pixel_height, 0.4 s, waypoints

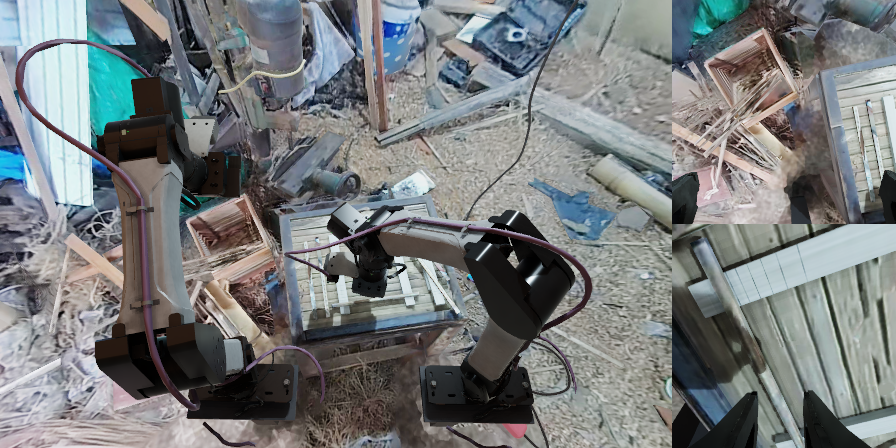R 63 809 347, -2 100 2, 18 -1 98, 22. L -227 554 434, 1 89 46, 100 0 -2, 90. Camera 869, -1 85 53, 100 1 0

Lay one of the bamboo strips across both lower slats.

R347277058496564499499 L209183315
